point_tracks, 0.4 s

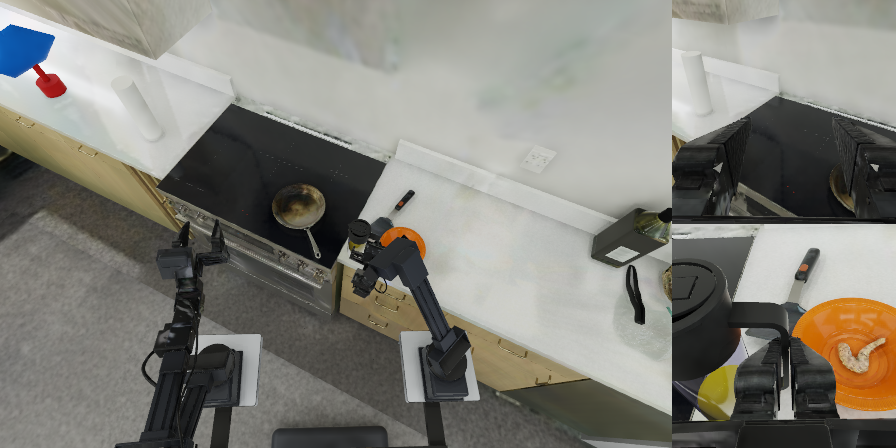R 143 67 1209, 32 -61 73, 93 35 -12, 5. L -329 1 867, -8 -86 51, 100 -8 3, 66. Camera 1205, 2 -48 -88
0: (368.9, 268.1, 1.122)
1: (374.3, 242.3, 1.211)
2: (381.3, 245.0, 1.208)
10: (196.3, 269.4, 0.805)
11: (219.8, 223.1, 0.868)
12: (184.8, 225.8, 0.866)

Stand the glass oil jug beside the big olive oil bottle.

0: (369.1, 266.3, 1.108)
1: (375.3, 240.5, 1.196)
2: (380.8, 242.7, 1.194)
